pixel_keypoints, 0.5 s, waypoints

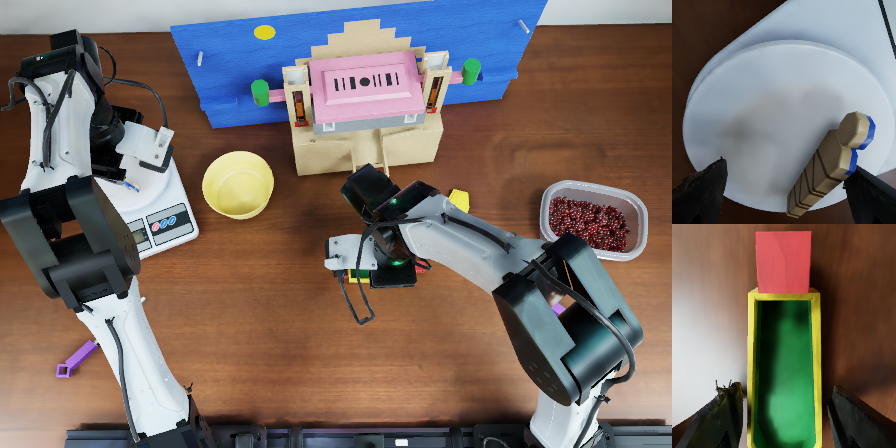R 79 75 910, -5 36 93, -7 -93 35, 43. L -351 -104 921, -6 34 94, -15 93 -35, 71. Camera 895, -1 -35 -94

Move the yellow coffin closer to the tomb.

R558531499549575507547558491 L265353501282442502297373500
